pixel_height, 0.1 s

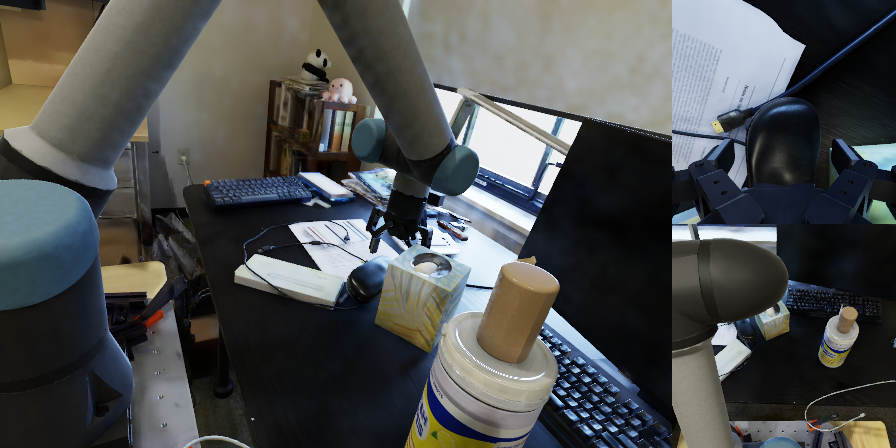R 178 389 714, -6 100 -7, 76 0 -65, 85. Camera 448, 6 41 91, 99 -14 0

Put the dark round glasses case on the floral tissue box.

R389264047499500501499
